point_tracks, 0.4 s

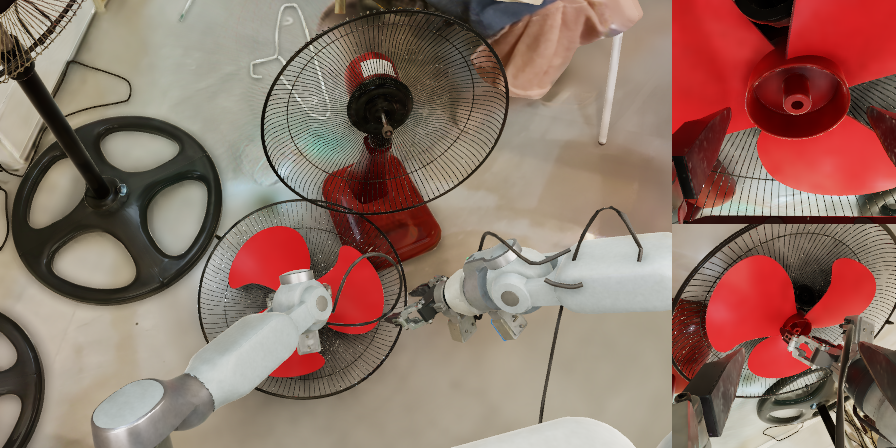R 116 151 1228, -53 23 82, -62 55 -56, 76. L -78 151 1425, -7 4 100, -98 18 -7, 85. Camera 1433, 0 -41 -91
0: (443.4, 297.7, 1.130)
1: (414.5, 291.1, 1.255)
2: (384.6, 323.4, 1.201)
10: (299.7, 299.4, 1.305)
11: (274.5, 299.9, 1.421)
12: (323.2, 290.5, 1.429)

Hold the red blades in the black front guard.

0: (443.4, 297.7, 1.130)
1: (414.6, 291.0, 1.255)
2: (384.6, 323.4, 1.201)
10: (300.2, 300.2, 1.308)
11: (289.4, 298.1, 1.426)
12: (309.1, 294.3, 1.429)
